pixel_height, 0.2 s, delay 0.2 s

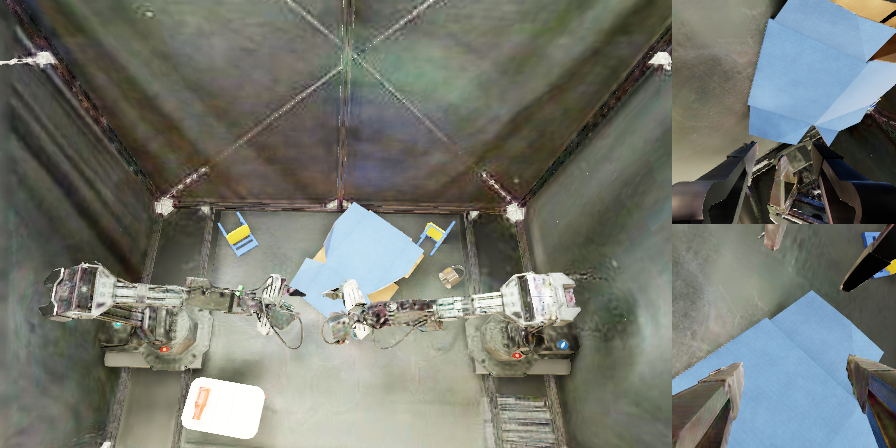R -2 1083 293, -71 65 27, -28 -62 73, 52. L -82 1093 296, 75 65 13, 26 -47 84, 46. Camera 1239, 1 90 44, 100 -1 0

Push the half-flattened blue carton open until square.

R319304152522492482500 L300289122522512481499
